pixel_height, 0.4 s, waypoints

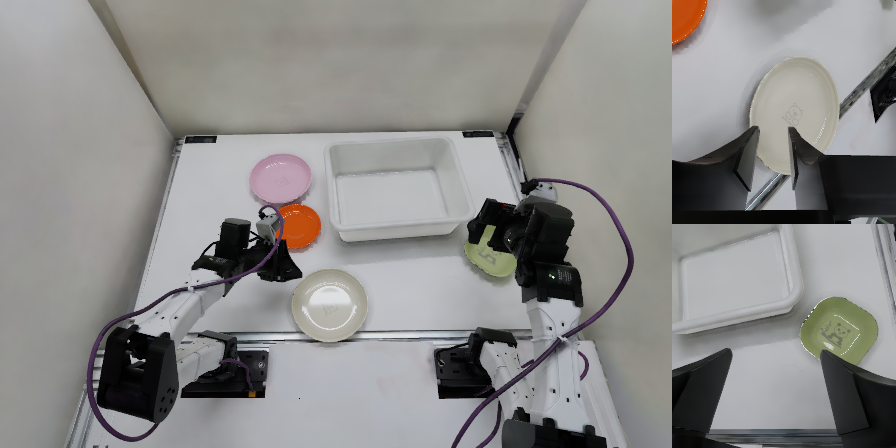R 341 721 429, -2 50 86, 98 18 -8, 87. L -113 866 387, 71 60 37, 70 -59 -39, 28. Camera 967, -1 85 52, 100 1 0

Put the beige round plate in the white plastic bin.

R491227246 L292276069501500508499
